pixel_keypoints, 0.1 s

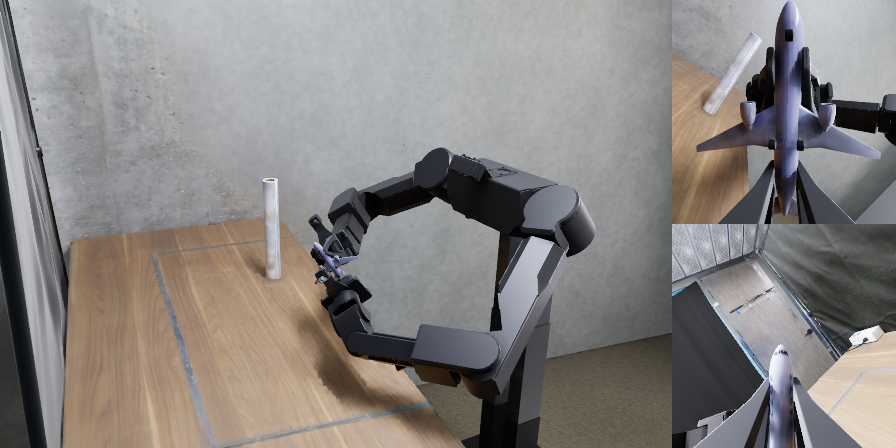R -31 69 1588, -29 0 -96, -80 54 25, 15. L 12 125 1606, -13 -51 85, 80 -56 -21, 15. Base. Camera 852, 0 -94 -34

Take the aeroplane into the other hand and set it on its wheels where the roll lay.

R502541500490540501484547499 L512625500517567498495589502
